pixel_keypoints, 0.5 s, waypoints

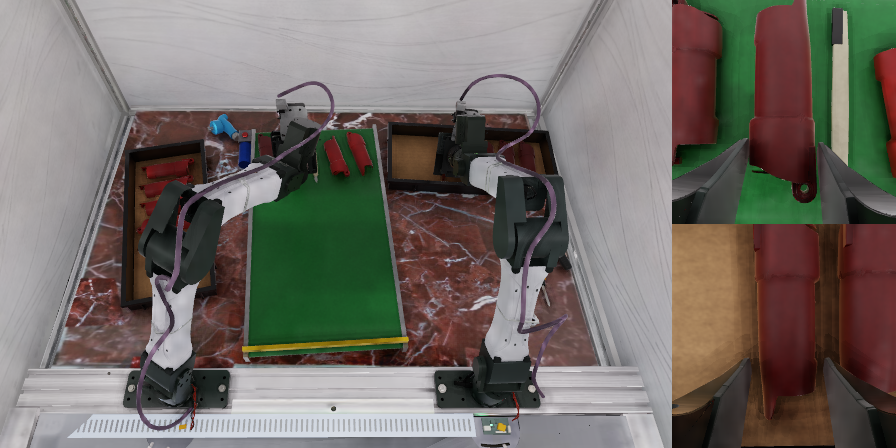R 288 -147 1162, 4 -28 96, 100 8 -2, 46. L -95 -155 1086, -7 -45 89, 100 -8 4, 41. Camera 952, 1 -51 -86

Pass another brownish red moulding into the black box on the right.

R630406435596395440635395443 L439433444477418433465408446
